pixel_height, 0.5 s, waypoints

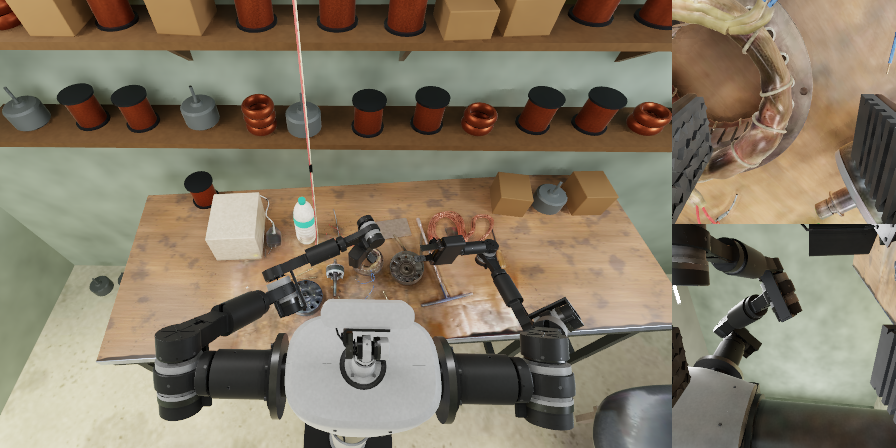R 295 1124 653, -97 -12 -19, -12 99 -2, 68. L 93 1266 702, 2 100 3, -61 3 -79, 50. Camera 1380, -1 82 57, 100 1 0

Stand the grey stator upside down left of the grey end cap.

R421254255500500500499 L363259128500499499499
